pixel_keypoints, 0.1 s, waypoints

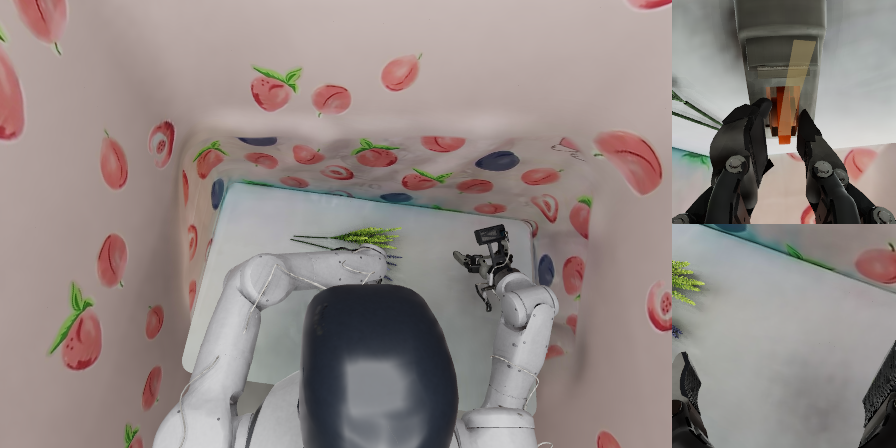R 378 62 1133, -21 -49 85, 97 -22 11, 121. L -19 162 1248, -38 23 90, -38 84 -38, 18. Camera 1273, 1 -39 -92

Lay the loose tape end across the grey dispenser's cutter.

L510574500493585503495576497
